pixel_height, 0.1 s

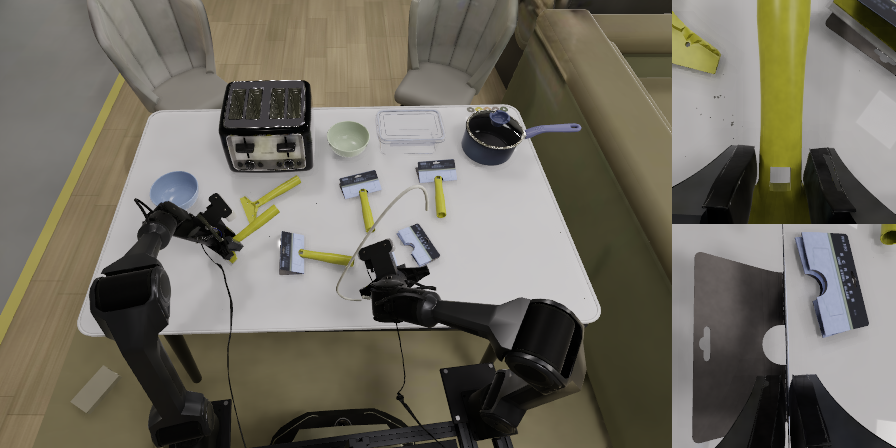R 145 809 378, 24 78 58, 89 -41 19, 1. L -262 854 494, 43 87 26, 60 -6 -80, 23. Camera 906, 0 84 54, 100 0 0

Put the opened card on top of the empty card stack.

R403263101503491487499 L235232077507500497477
